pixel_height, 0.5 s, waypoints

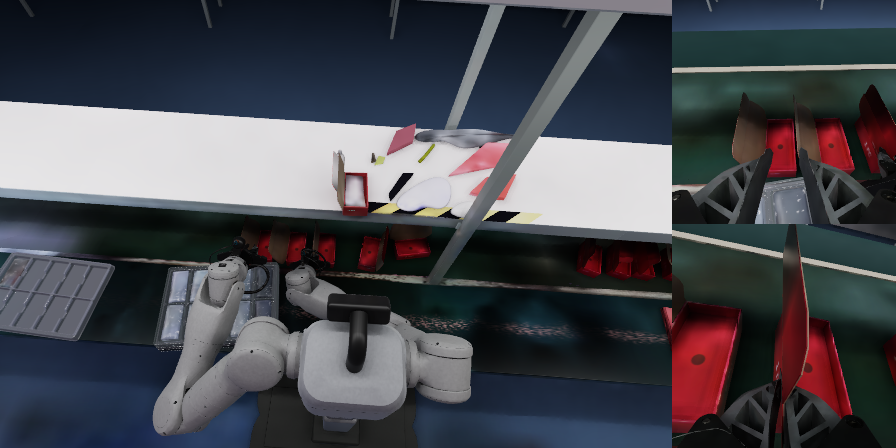R -52 1234 654, 16 59 79, 98 -18 -6, 2. L -256 1034 573, 6 63 78, 100 0 -8, 26. Camera 1321, 2 84 54, 100 -2 0

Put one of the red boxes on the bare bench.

R315255084499501500522 L250246287500500500501
